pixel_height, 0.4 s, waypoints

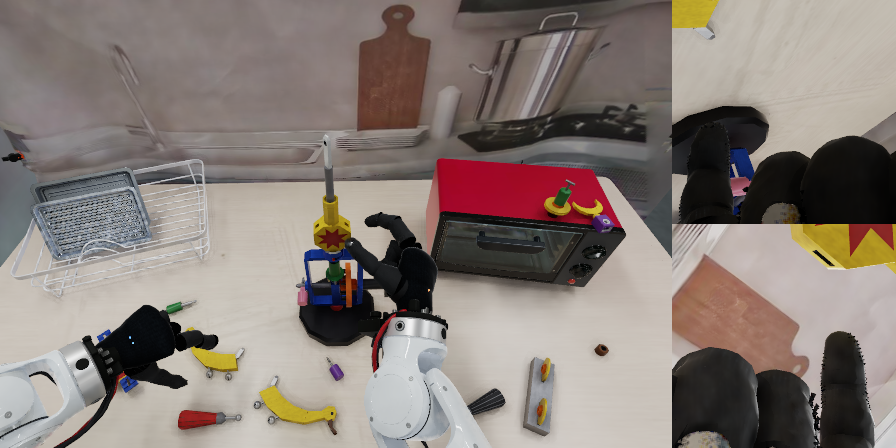R 26 417 374, -79 -28 55, -57 -1 -82, 35, tips -12 -131 195, -3 -180 191, -4 -127 90, 6 -125 86, 10 -127 69. L -259 582 256, 19 98 2, 46 -11 88, 46, tips -38 130 191, -30 183 187, -11 134 94, -1 132 80, 10 126 67. Camera 697, -2 72 69, 100 3 0

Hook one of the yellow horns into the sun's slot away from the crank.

R362234280500500500502t500500500i500500500m500500500r500500500 L183373087493491496498r500500500
